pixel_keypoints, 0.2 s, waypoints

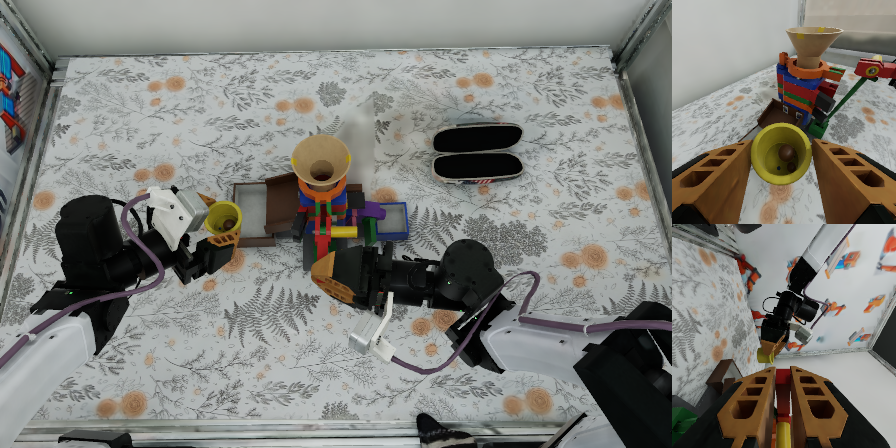R -20 63 686, -99 -11 4, 2 -50 -87, 11. L -166 -5 764, 72 -40 56, 63 71 -31, 54. Camera 845, -1 -42 -91

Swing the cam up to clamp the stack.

R578568494486566489485553506 L309548500398519503373472498
